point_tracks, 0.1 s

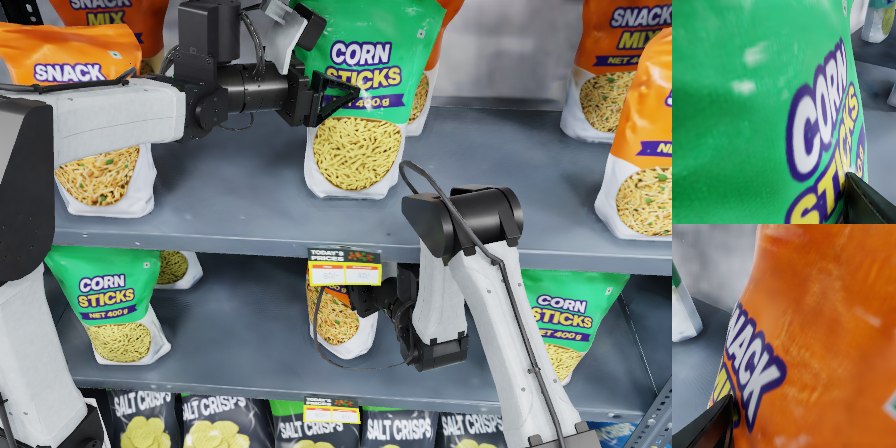R 35 75 1016, -51 -38 77, 85 -35 39, 53. L 1 -186 770, 84 -18 50, 51 57 -65, 60. Camera 551, 0 -74 -67
0: (397.6, 300.7, 0.923)
1: (338.3, 275.5, 1.002)
2: (374.0, 259.5, 1.030)
10: (253.0, 87.7, 0.709)
11: (353.3, 95.0, 0.744)
12: (321.9, 69.5, 0.796)

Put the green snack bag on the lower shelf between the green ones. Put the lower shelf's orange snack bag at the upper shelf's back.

0: (397.2, 300.6, 0.925)
1: (347.0, 271.2, 1.009)
2: (364.0, 263.4, 1.024)
10: (253.6, 88.1, 0.710)
11: (347.0, 89.1, 0.753)
12: (331.2, 75.8, 0.781)
